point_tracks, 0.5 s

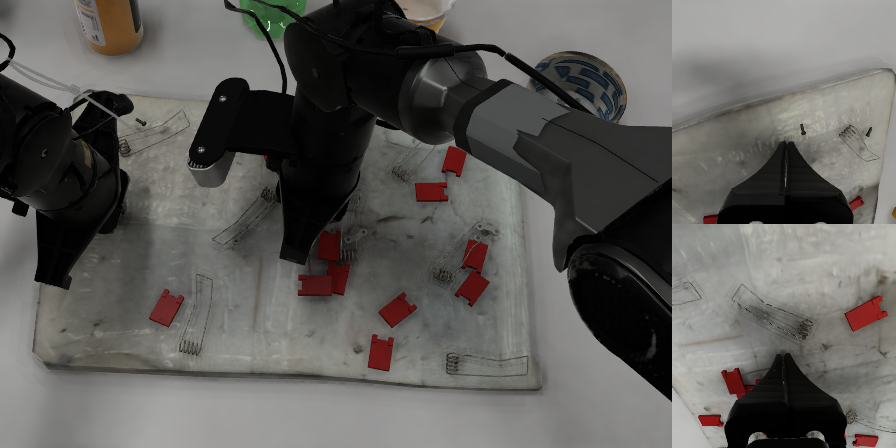R -25 -4 764, -15 49 86, 24 -82 51, 0. L -184 -11 755, 5 20 98, 24 -95 18, 0. Camera 710, 7 -44 -89
0: (326.5, 134.8, 0.661)
1: (302.1, 229.1, 0.759)
2: (308.4, 208.9, 0.769)
10: (55.7, 172.7, 0.638)
11: (110.5, 198.7, 0.757)
12: (103.4, 222.4, 0.754)

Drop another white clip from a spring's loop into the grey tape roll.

0: (319.0, 104.6, 0.632)
1: (296.4, 206.9, 0.730)
2: (303.2, 186.1, 0.740)
10: (52.6, 186.4, 0.646)
11: (104.6, 216.2, 0.765)
12: (97.3, 239.5, 0.760)
